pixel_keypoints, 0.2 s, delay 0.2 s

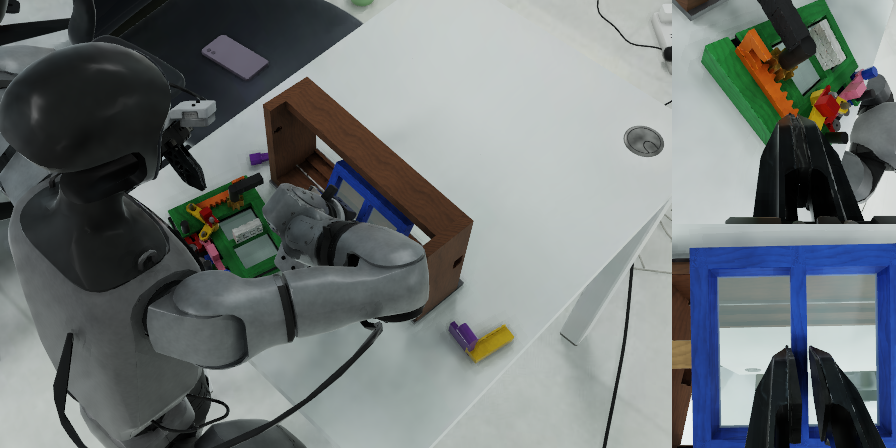R 25 7 1135, 44 12 89, -66 -63 41, 10. L -201 -59 1228, 57 78 24, -16 39 -91, 0. Camera 1054, 0 -55 -84

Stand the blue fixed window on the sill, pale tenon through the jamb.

R484482503529506505520492501 L314341500
